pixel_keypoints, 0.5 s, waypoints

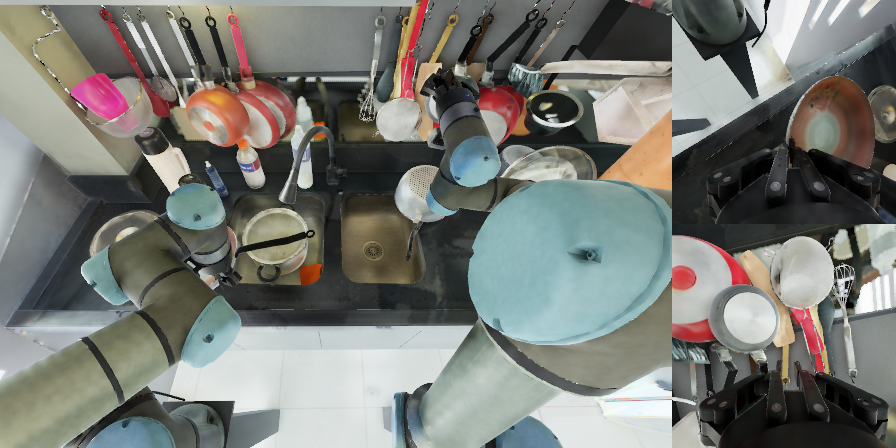R 256 -352 633, 4 -83 56, -98 -15 -14, 22. L -285 132 660, -23 51 83, -82 -56 12, 4. Camera 758, 2 -55 -83

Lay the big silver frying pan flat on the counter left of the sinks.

R615319509615279509597272508 L370552598366569578372574586
